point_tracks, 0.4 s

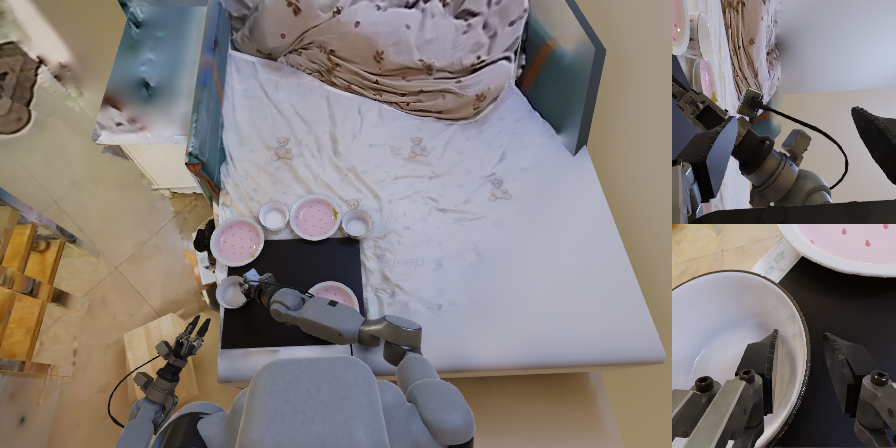R -332 208 1355, -59 -10 80, 72 -51 47, 31. L -401 288 1140, 46 -84 29, -7 -36 -93, 74. Camera 1367, 1 -43 -90
0: (258.3, 289.5, 1.259)
1: (238.0, 285.7, 1.343)
2: (250.0, 277.5, 1.367)
10: (180.9, 355.8, 1.106)
11: (197.6, 316.7, 1.097)
12: (209.8, 320.5, 1.184)

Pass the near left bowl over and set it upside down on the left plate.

0: (257.8, 289.8, 1.260)
1: (241.4, 283.4, 1.351)
2: (246.0, 280.3, 1.361)
